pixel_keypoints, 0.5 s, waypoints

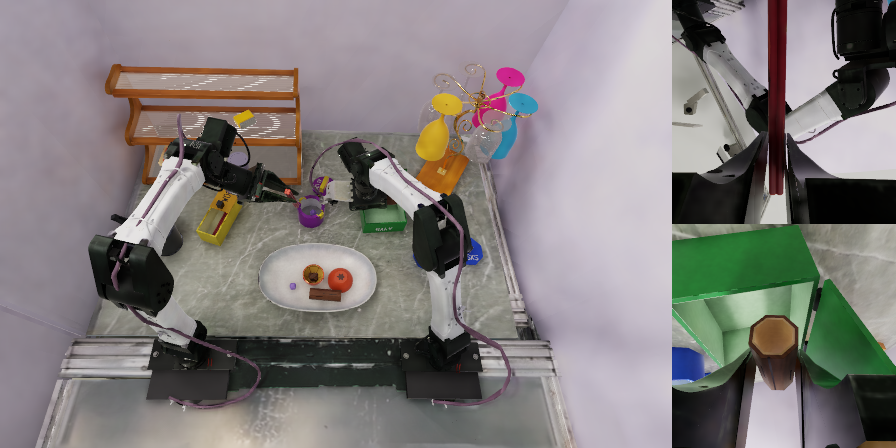R 124 -68 1063, 9 26 96, -9 -96 27, 28. L -102 -61 810, 83 29 48, 25 -96 15, 11. Camera 976, 5 -48 -87

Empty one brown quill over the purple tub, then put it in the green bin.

R543457553544483550543473543 L402430500455452499453464501
